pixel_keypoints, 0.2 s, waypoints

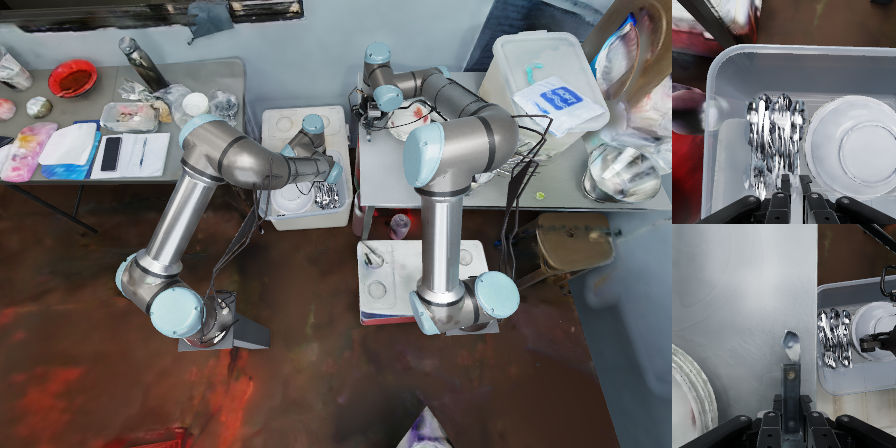R 123 -372 1262, 0 39 92, -100 -1 1, 18. L -75 -229 1459, 1 38 92, -99 14 -5, 11. Camera 1076, -1 -38 -92

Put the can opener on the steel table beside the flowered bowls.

R536314506536349505531349505 L481397500477421500487420500
